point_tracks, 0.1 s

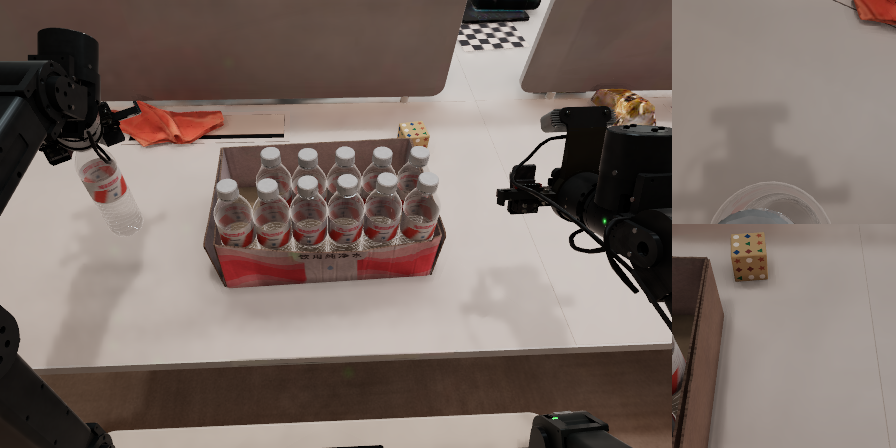R 271 -64 608, -9 -34 94, 100 -6 8, 55. L -386 -126 685, -43 2 90, 81 -43 40, 32. Camera 714, 1 -64 -77
0: (592.0, 202.7, 0.495)
1: (509.7, 177.7, 0.605)
2: (563.0, 174.9, 0.610)
10: (75.7, 124.1, 0.577)
11: (100.3, 135.0, 0.696)
12: (64.7, 147.4, 0.675)

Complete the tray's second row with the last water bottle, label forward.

0: (591.9, 202.8, 0.495)
1: (509.5, 177.7, 0.605)
2: (563.2, 174.9, 0.610)
10: (77.8, 99.1, 0.549)
11: (95.1, 111.3, 0.662)
12: (80.9, 115.4, 0.655)
